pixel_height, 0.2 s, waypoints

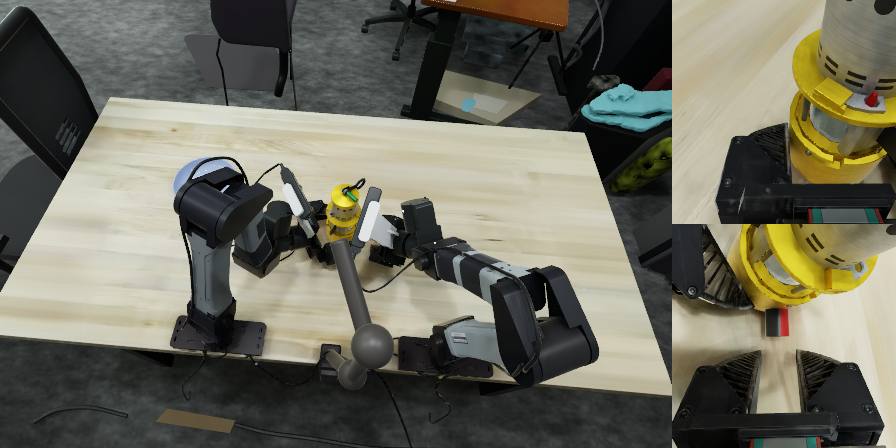R 115 814 429, -42 75 51, 29 -42 86, 33. L 37 818 461, 85 33 40, 42 0 -91, 84. Camera 846, 2 87 50, 100 -2 0

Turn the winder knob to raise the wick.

R372231047481496516499 L343227029500500500492
